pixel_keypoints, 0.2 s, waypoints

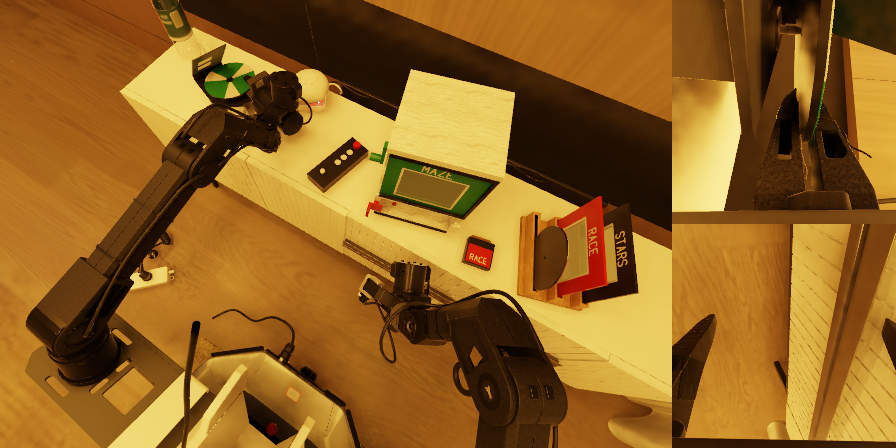R 167 181 753, 22 5 98, 48 -87 -6, 101. L -217 -355 771, -62 -69 37, -6 -43 -90, 4. Camera 919, 0 -38 -92

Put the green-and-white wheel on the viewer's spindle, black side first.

R569628500556645500582577500 L441330498414285504416294496
